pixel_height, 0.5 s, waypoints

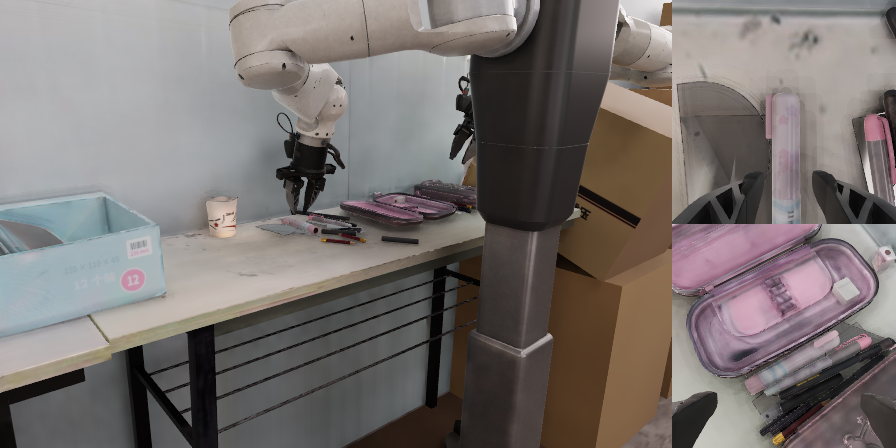R 320 173 1302, -46 89 -7, -14 0 99, 82. L -76 268 1119, -17 97 20, 76 0 65, 28. Camera 315, 0 26 97, 100 -1 0

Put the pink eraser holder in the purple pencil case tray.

R462157142500500500500 L301222017500500498497
